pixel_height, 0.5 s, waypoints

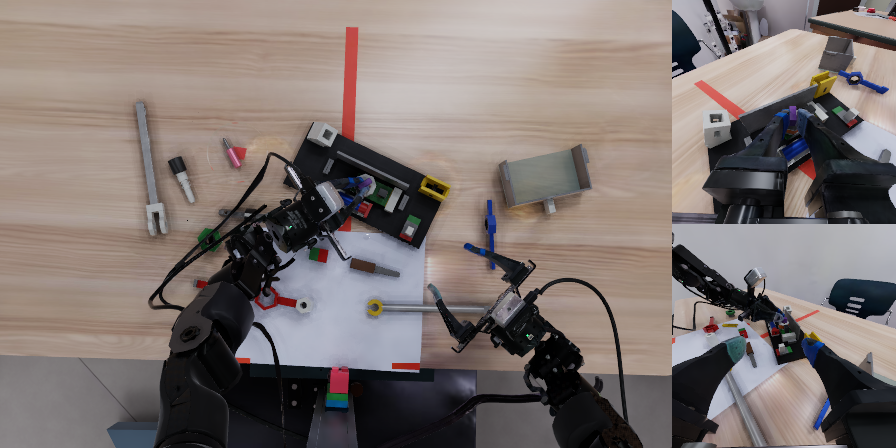R 164 1099 15, -74 3 67, 67 0 74, 69. L 40 1154 138, 81 29 51, 54 -1 -84, 9. Camera 1209, 0 100 7, 100 0 0

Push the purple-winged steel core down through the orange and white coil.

R451267110500500500501 L362186055500500500515
